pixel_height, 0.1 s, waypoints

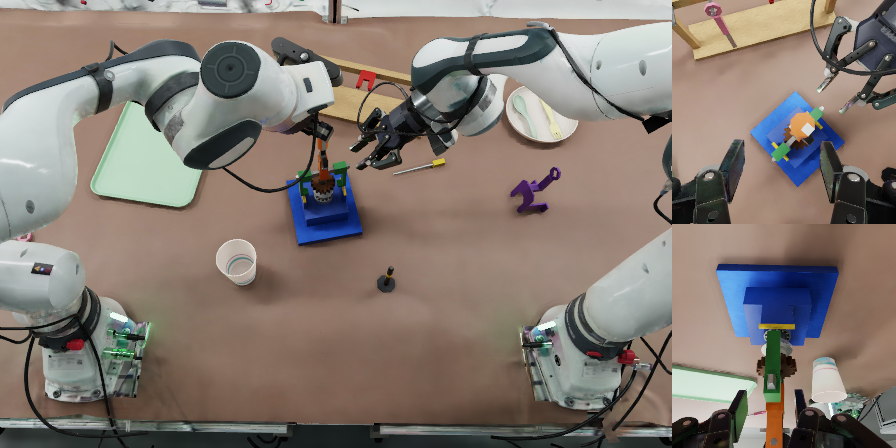R 65 889 597, -70 70 -17, 25 2 -97, 41. L -40 737 563, 21 87 44, 86 5 -50, 56. Camera 1100, 2 90 44, 100 -2 0

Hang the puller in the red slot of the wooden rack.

R359157209498501498501 L322132328496498496501
